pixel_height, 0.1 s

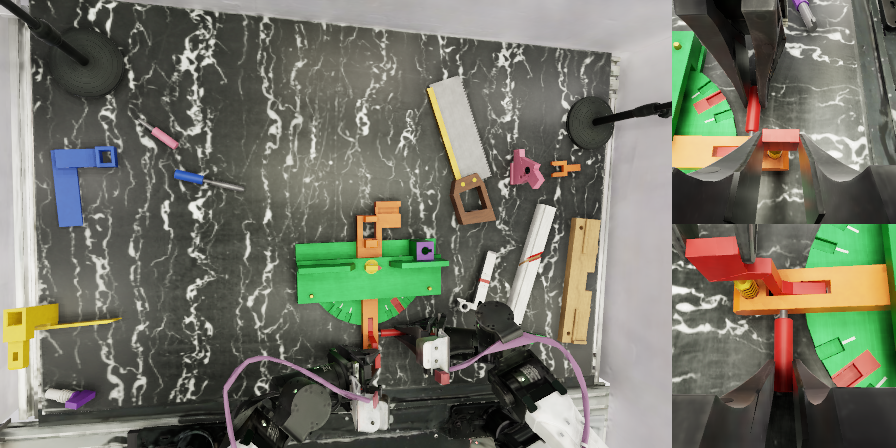R 252 701 -262, -86 51 -3, 0 6 100, 13. L 185 648 -292, 97 26 2, 2 -1 -100, 25. Camera 723, 18 98 -7, 98 -18 0

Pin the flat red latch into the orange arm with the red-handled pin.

R396332022501500502487 L374362075500500500475
